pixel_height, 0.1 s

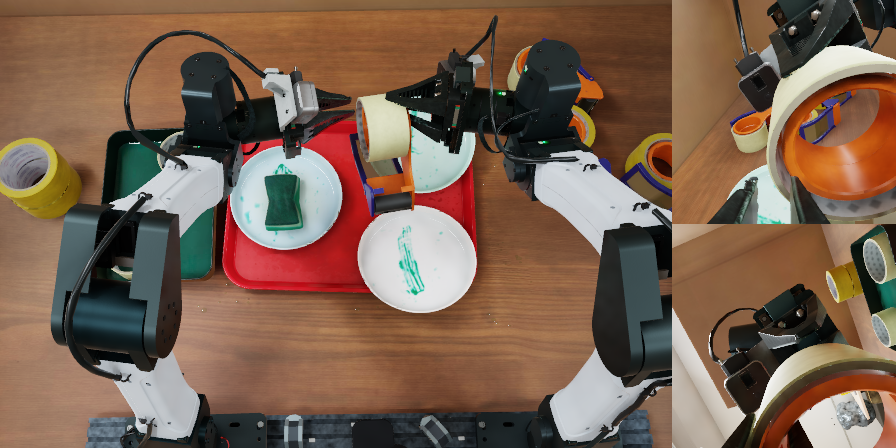R 68 636 386, -99 5 15, -1 93 -38, 16. L 0 668 397, 98 7 20, 18 20 -96, 16. Camera 890, -1 94 33, 100 2 0

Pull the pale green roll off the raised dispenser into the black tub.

R397102254500500500484 L351101233503500499499
